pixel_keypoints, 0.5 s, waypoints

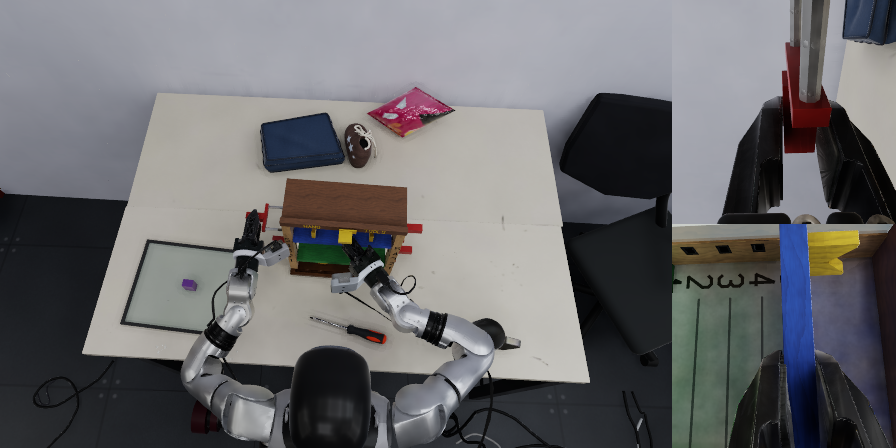R 16 29 975, -59 -73 34, 1 -43 -90, 13. L -180 -17 992, 8 -90 43, -2 43 90, 16. Camera 1096, 2 -42 -91

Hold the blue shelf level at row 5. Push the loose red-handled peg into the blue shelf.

R540583499506523495506515501 L415565501425493497424485503
